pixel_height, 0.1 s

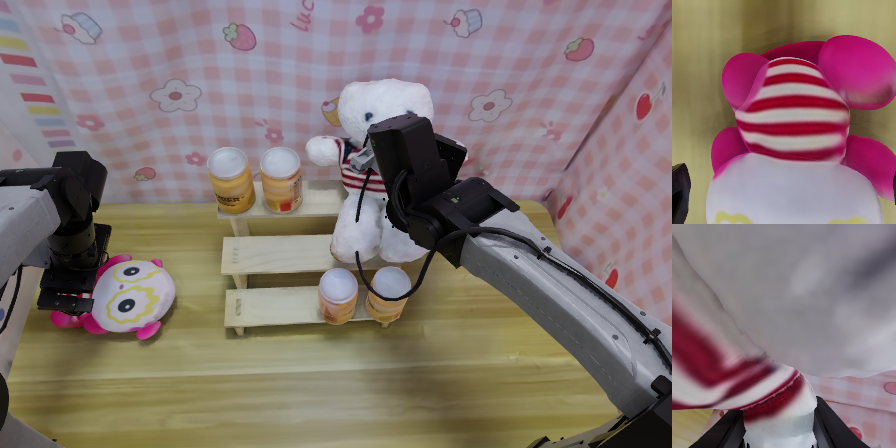R 173 476 431, 38 40 83, 22 -91 34, 30. L -383 653 294, -32 95 -4, -8 2 100, 98. Camera 758, 4 84 54, 100 -4 0

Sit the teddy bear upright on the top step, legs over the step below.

R433152279502500502470 L081282105500500500501
